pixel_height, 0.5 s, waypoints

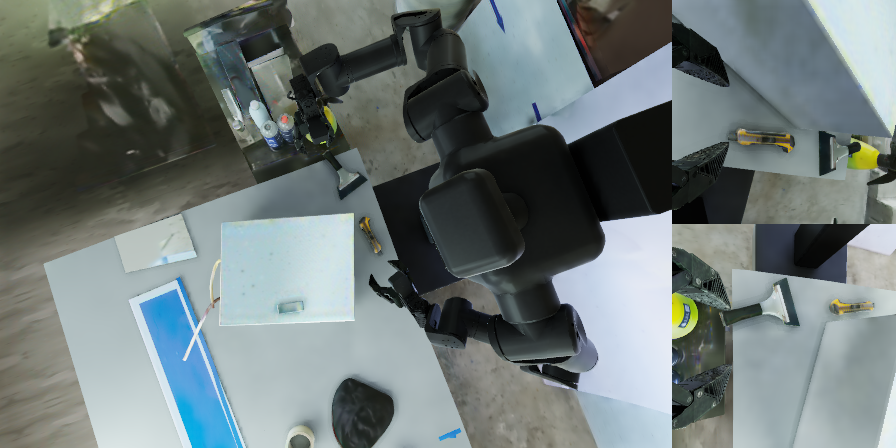R -60 1190 351, 11 92 -37, -93 -3 -36, 68. L 151 1250 -41, -40 77 50, 79 2 61, 69. Camera 1345, 0 100 9, 100 0 0

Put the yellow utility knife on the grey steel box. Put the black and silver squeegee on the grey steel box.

R334158082506469500499 L378242060498519496498
